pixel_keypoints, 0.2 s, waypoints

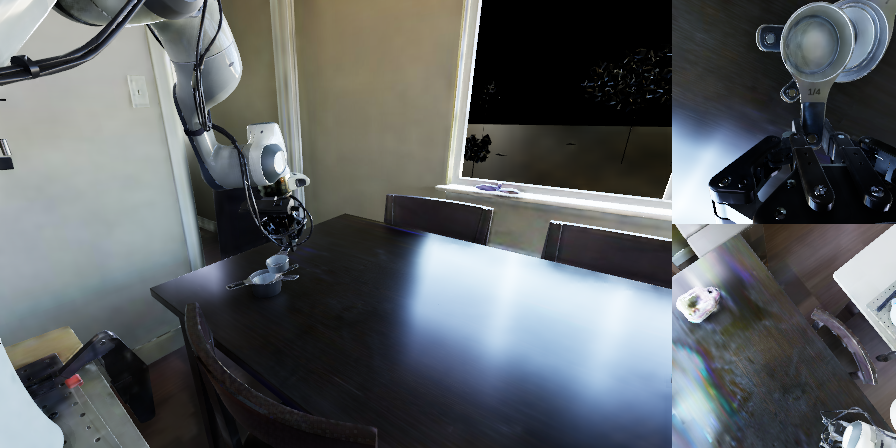R -136 64 936, 12 89 44, -95 -2 30, 23. Camera 478, -1 -94 -33

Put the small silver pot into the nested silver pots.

R434479509446534513440535505
